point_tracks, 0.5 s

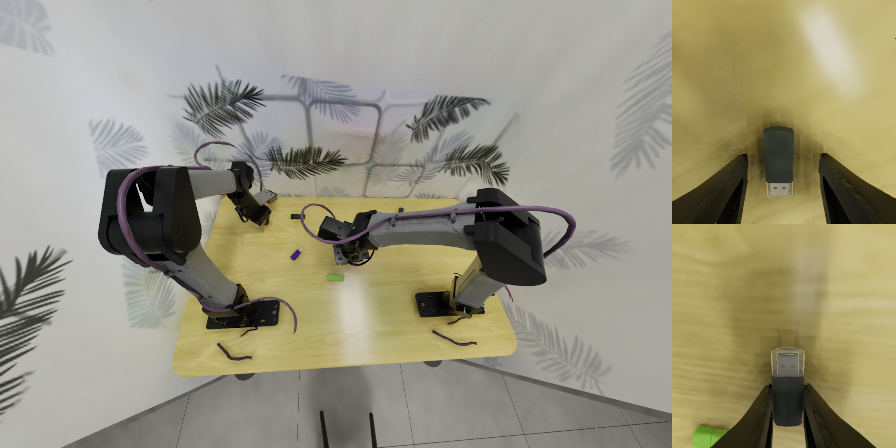R 39 114 648, -7 38 92, 98 -15 14, 18. L -285 -18 717, 1 40 92, 87 45 -20, 45. Camera 645, 3 -48 -88
0: (352.8, 247.7, 0.537)
1: (341.9, 258.0, 0.645)
2: (352.7, 256.0, 0.650)
10: (247.3, 203.8, 0.607)
11: (268.0, 223.2, 0.710)
12: (254.5, 215.6, 0.724)

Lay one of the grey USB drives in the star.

0: (352.2, 249.0, 0.546)
1: (343.5, 259.2, 0.655)
2: (352.3, 257.5, 0.658)
10: (247.8, 204.5, 0.610)
11: (268.2, 224.0, 0.713)
12: (254.9, 216.5, 0.726)
